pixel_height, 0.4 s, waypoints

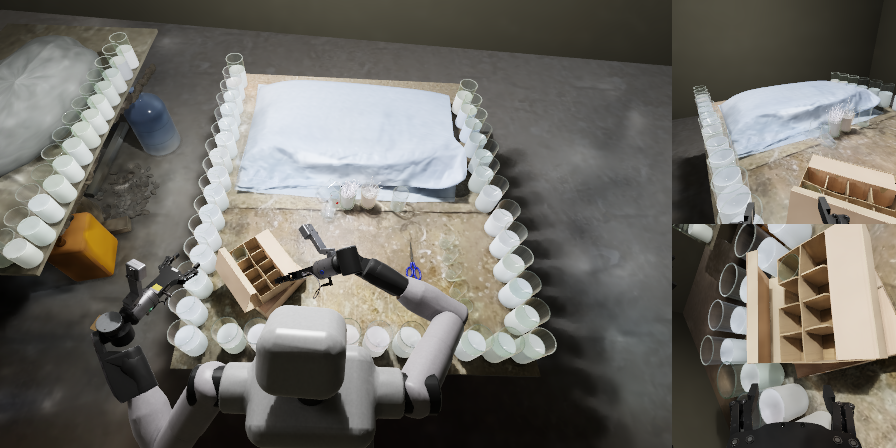R -129 1092 458, -73 68 4, 63 66 41, 70. L -434 1023 484, 42 27 87, 90 1 -44, 70. Camera 1320, 2 85 52, 100 -2 0

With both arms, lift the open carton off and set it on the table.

R272285208539492451500
